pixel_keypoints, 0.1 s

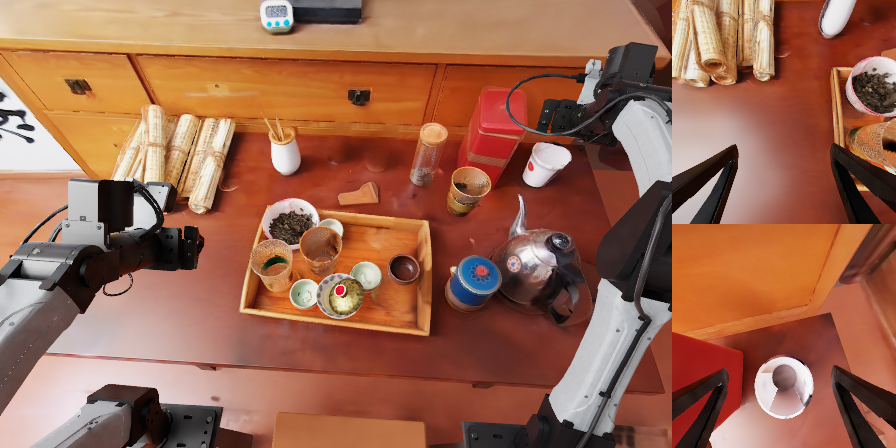R 480 -202 769, 18 -12 98, 96 23 -15, 98. L -281 28 637, 6 -8 99, 100 6 -5, 88. Camera 709, -1 -53 -85

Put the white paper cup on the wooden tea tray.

R747369549691376543750392542 L297541500370527500308521500
